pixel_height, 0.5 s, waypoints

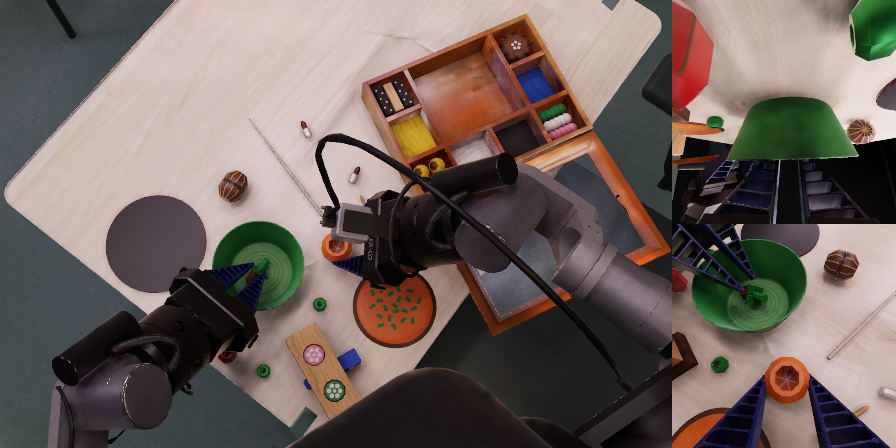R 5 1077 267, -69 72 5, 6 -1 100, 41. L -107 1062 227, 44 68 59, -77 -5 63, 19. Camera 1105, 0 96 27, 100 0 0

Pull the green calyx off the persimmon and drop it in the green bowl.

R339249018500500500515 L254274044500500500499
